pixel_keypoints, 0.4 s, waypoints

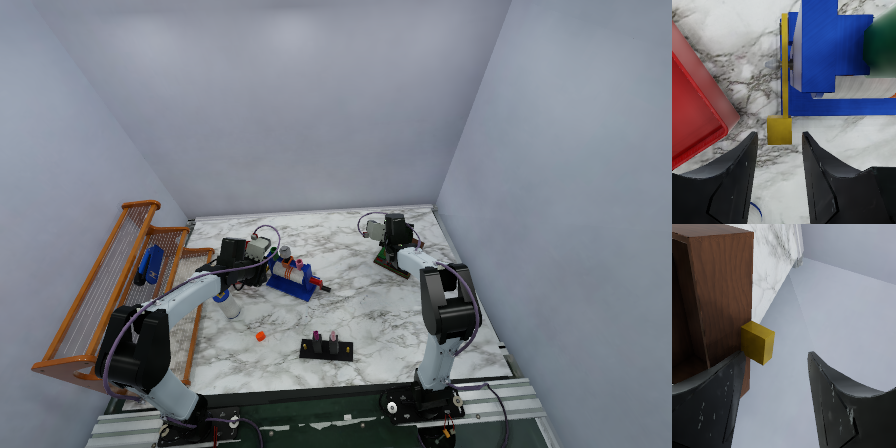R 264 30 976, 27 -27 92, 12 -94 -31, 51. L -265 184 931, 27 6 96, 92 28 -28, 35. Camera 879, -2 -68 -74

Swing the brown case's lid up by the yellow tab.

R572523511569519509572497513 L404586500430581502419575499
